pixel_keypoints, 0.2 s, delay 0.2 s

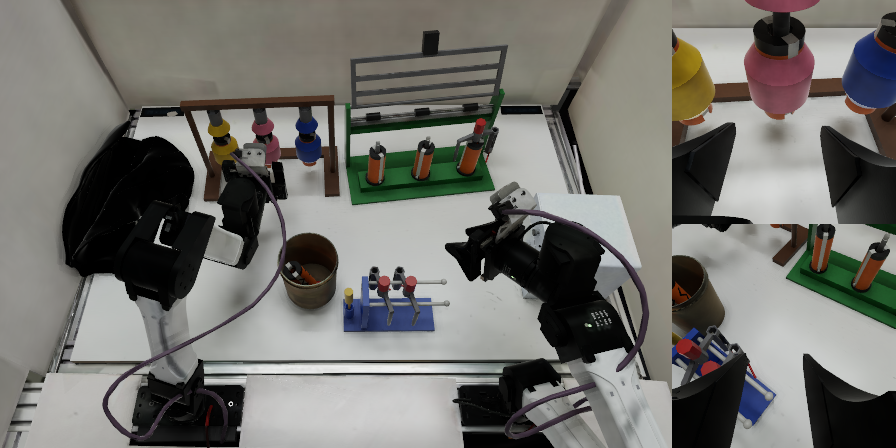R 211 24 802, -59 -51 63, 79 -52 33, 46. L -165 -122 1074, 7 -80 59, 100 4 -6, 73. Camera 954, -2 -52 -85

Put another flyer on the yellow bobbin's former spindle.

R677614525599597502616553511 L418482500449420500406418500
